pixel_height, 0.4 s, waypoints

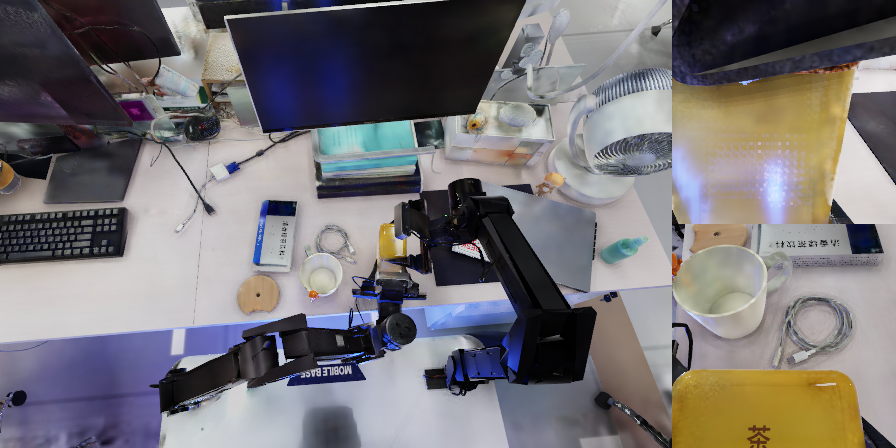R 112 748 285, -79 61 2, 6 3 100, 83. L 111 830 258, 7 11 99, 100 -3 -7, 59. Camera 890, -2 91 40, 100 2 0

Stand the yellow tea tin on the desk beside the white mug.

R393239165501500506485 L386267044499500506481
